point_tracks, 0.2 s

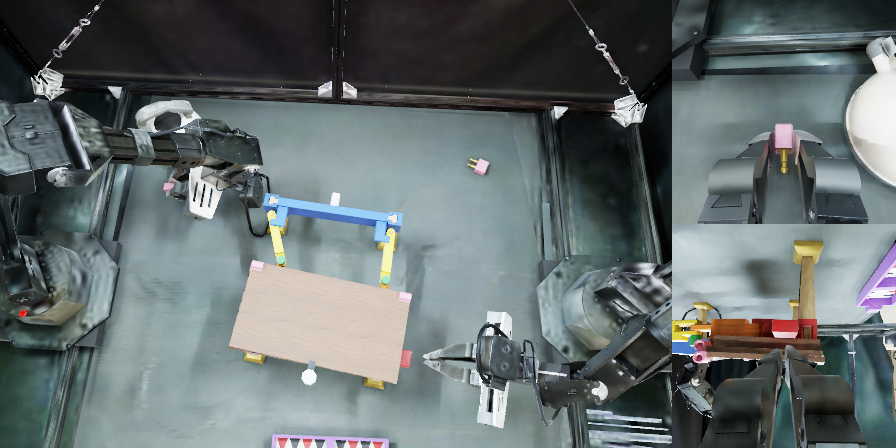R 140 201 766, -86 0 51, -20 92 -34, 0. L -301 -65 952, -73 21 65, 6 -93 37, 13. Camera 924, 1 -35 -94
0: (515.5, 372.2, 0.705)
1: (432.1, 353.9, 0.770)
2: (430.3, 367.6, 0.763)
10: (208.5, 170.3, 0.873)
11: (173.0, 180.5, 0.958)
12: (169.7, 196.9, 0.945)

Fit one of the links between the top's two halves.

0: (515.5, 372.3, 0.704)
1: (432.1, 353.8, 0.770)
2: (430.3, 367.5, 0.763)
10: (213.2, 172.8, 0.890)
11: (178.0, 185.7, 0.973)
12: (176.4, 195.5, 0.966)
